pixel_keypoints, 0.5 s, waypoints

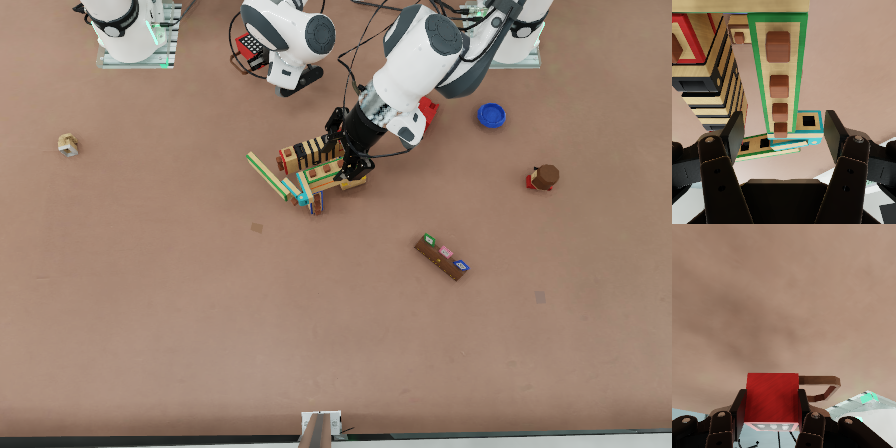R -185 -426 1143, -44 -19 88, -79 55 -27, 45. L -9 -123 921, -48 45 75, 37 88 -30, 66. Camera 1050, 2 -32 -95

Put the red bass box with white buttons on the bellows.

R428250403429300413420304421 L526358500502436501489387499
